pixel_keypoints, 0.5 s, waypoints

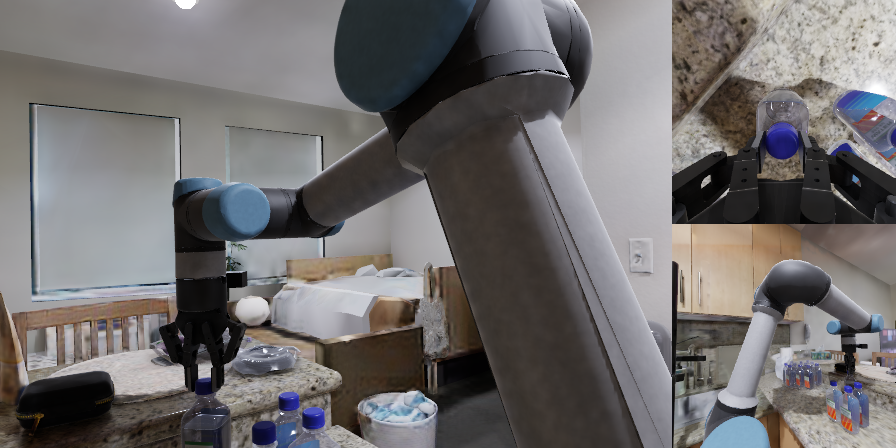R -201 236 694, 4 100 -2, 99 -4 -16, 30. Camera 422, -3 -100 1

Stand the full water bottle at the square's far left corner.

R382610444367737432402733457
